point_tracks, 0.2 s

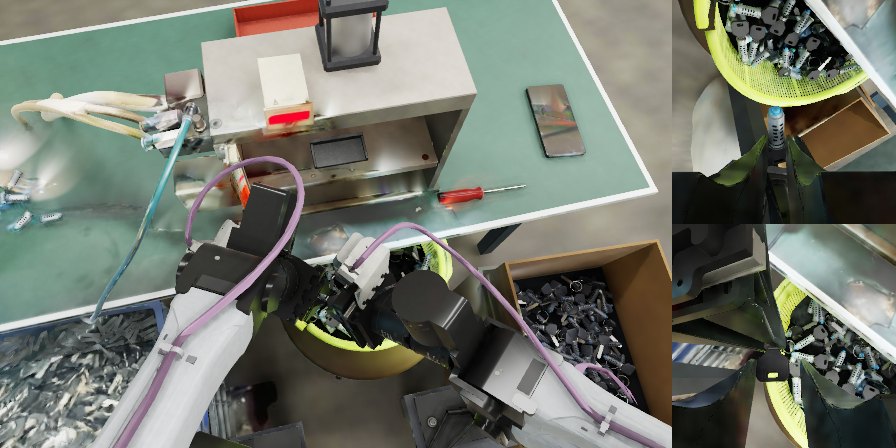R 4 109 635, -75 -24 62, 57 -71 41, 33. L -25 99 637, 19 13 97, 49 -87 2, 13. Camera 729, 0 -36 -93
0: (411.5, 334.9, 0.561)
1: (327.9, 316.3, 0.624)
2: (349.2, 286.9, 0.646)
10: (294.4, 296.4, 0.521)
11: (323.6, 284.0, 0.638)
12: (312.3, 304.2, 0.637)

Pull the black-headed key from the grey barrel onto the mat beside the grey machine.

0: (410.8, 334.7, 0.561)
1: (329.5, 313.3, 0.626)
2: (345.0, 291.5, 0.643)
10: (293.5, 296.6, 0.520)
11: (321.4, 288.8, 0.637)
12: (314.4, 301.2, 0.637)
